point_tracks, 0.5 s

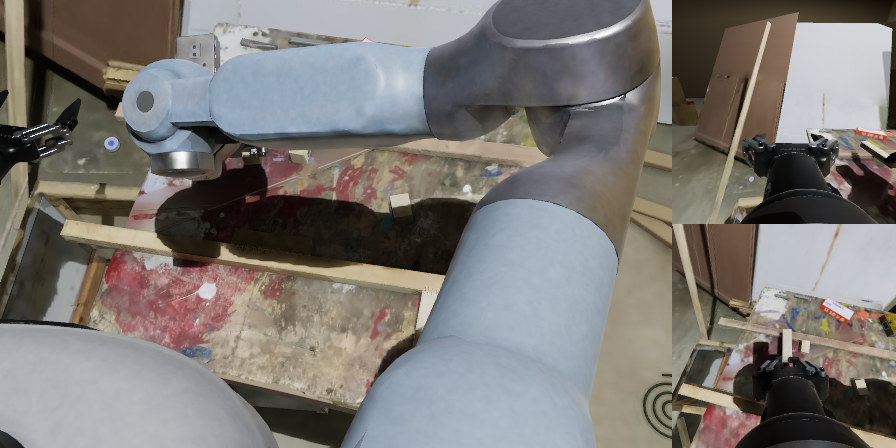R -114 -97 951, 11 3 99, 99 -5 -11, 22. L -383 -169 933, 22 -71 67, 97 14 -18, 103. Camera 850, -12 -46 -88
0: (227.5, 137.8, 0.832)
1: (235.4, 152.5, 0.953)
2: (266.4, 150.5, 0.949)
10: (-5.7, 154.1, 0.853)
11: (86.8, 99.9, 0.923)
12: (1.8, 89.9, 0.944)

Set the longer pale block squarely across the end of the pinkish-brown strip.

0: (279.0, 140.4, 0.821)
1: (289.4, 154.0, 0.941)
2: (304.4, 153.3, 0.939)
10: (-5.6, 154.0, 0.853)
11: (86.9, 99.9, 0.923)
12: (1.9, 89.9, 0.944)
